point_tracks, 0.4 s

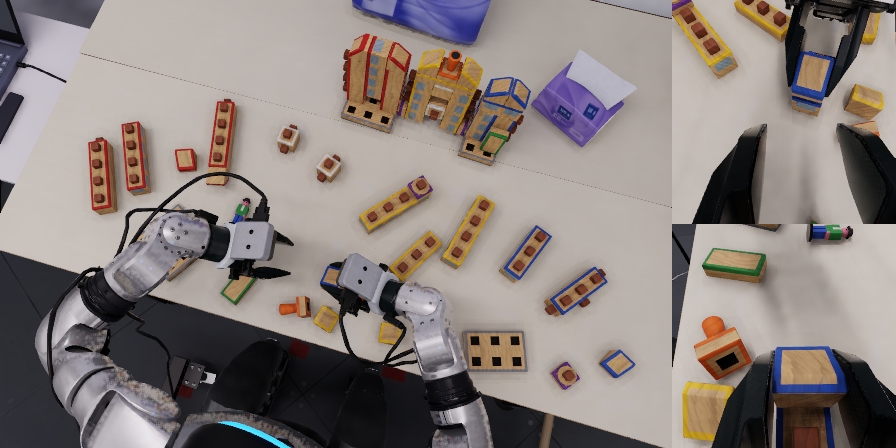R -7 84 815, -78 -19 60, 42 -87 27, 31. L -76 50 766, 78 22 58, -9 97 -24, 40. Camera 857, 0 -29 -96
0: (395.9, 297.7, 0.743)
1: (324.7, 291.7, 0.808)
2: (338.2, 262.8, 0.822)
10: (210.5, 241.3, 0.697)
11: (282.6, 277.6, 0.759)
12: (287.4, 238.2, 0.774)

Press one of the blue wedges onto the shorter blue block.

0: (397.6, 300.8, 0.756)
1: (332.0, 286.8, 0.826)
2: (337.3, 275.7, 0.832)
10: (210.5, 241.2, 0.697)
11: (282.6, 277.6, 0.759)
12: (287.4, 238.2, 0.774)
